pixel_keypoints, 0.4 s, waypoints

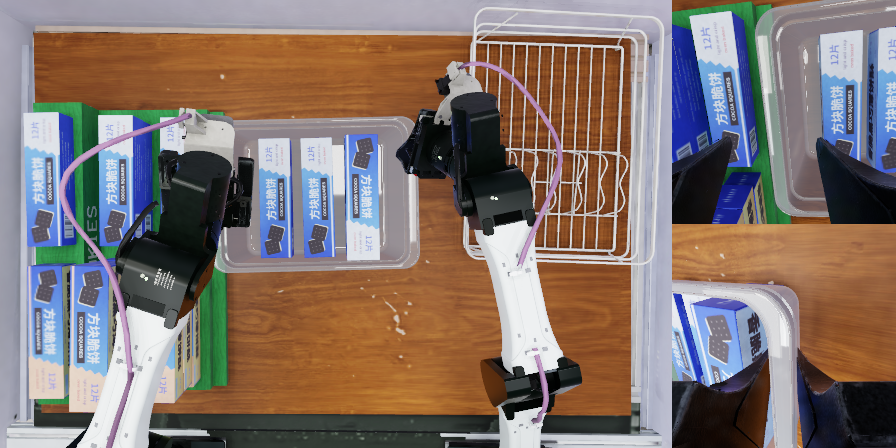R 117 -121 860, -39 -46 80, 90 -3 43, 17. L -182 -53 769, -7 -57 82, 99 8 14, 68. Camera 971, 0 2 -100

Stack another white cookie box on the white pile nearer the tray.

R610434502566391508576392499 L425510560454443553394445552
